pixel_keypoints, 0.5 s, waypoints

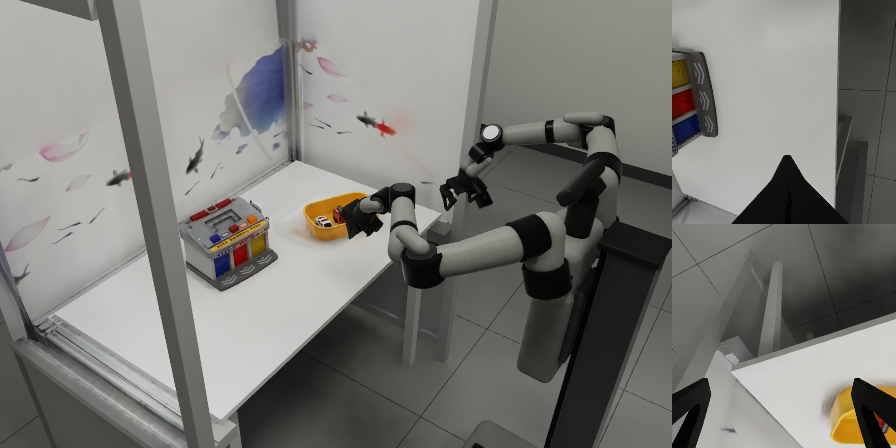R 384 -65 1999, -10 70 71, -87 29 -40, 89. L 44 32 1749, -31 59 74, 68 68 -26, 0. Base. Camera 1264, 0 -83 -56

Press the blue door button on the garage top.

R631418495635455495608469494 L531471495 B500500500
